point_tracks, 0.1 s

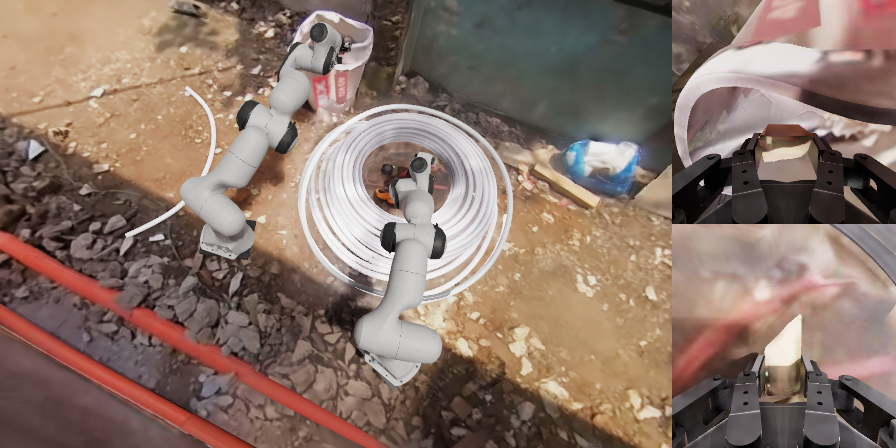R 418 -226 1790, 26 4 97, 92 28 -26, 30. L 22 -785 1638, 26 -26 93, -96 -14 23, 42. Camera 1614, 0 -35 -93
0: (420.5, 173.8, 1.674)
1: (416.3, 176.6, 1.796)
2: (426.4, 179.2, 1.783)
10: (333.9, 44.0, 1.527)
11: (334.4, 49.1, 1.645)
12: (347.7, 49.5, 1.631)

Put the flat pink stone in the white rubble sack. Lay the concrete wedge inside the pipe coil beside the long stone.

0: (420.4, 173.8, 1.674)
1: (418.7, 177.2, 1.793)
2: (424.0, 178.6, 1.786)
10: (333.8, 44.0, 1.527)
11: (337.8, 49.2, 1.642)
12: (344.0, 49.4, 1.635)
